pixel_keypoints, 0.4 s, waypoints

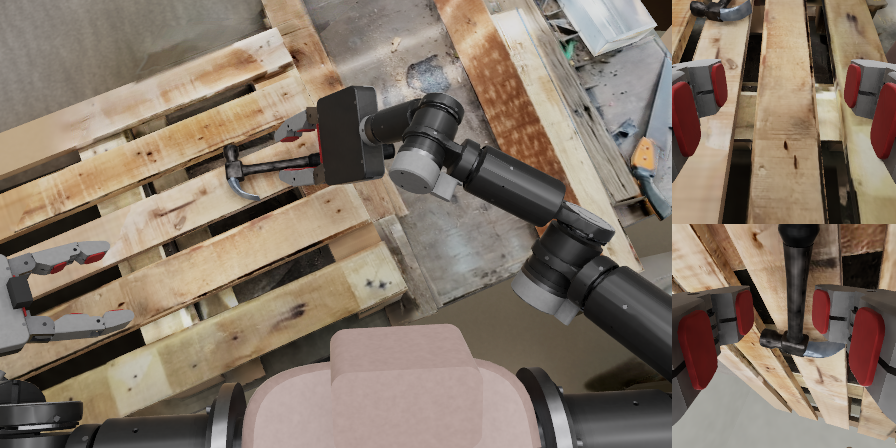R -92 -129 1146, -56 5 83, 9 100 0, 56. L -366 99 1002, 70 -11 70, 40 88 -26, 106. Camera 1213, -1 -31 -95

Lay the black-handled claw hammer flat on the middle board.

R486374481449339484455441483 L203610500
